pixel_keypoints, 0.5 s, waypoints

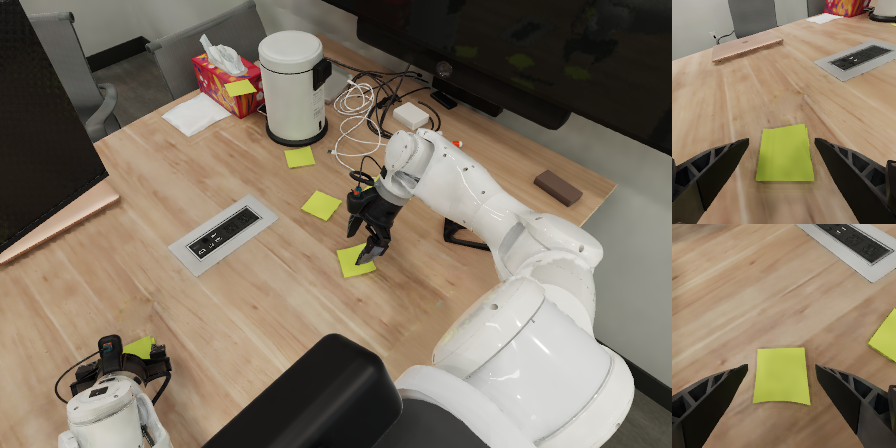R 48 50 953, -43 72 55, -23 -67 70, 80. L -380 244 790, -33 -10 94, 93 -18 31, 80. Camera 815, 0 -64 -77

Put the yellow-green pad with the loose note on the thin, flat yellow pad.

R547487530528568527516522526 L296747542330694536275716536
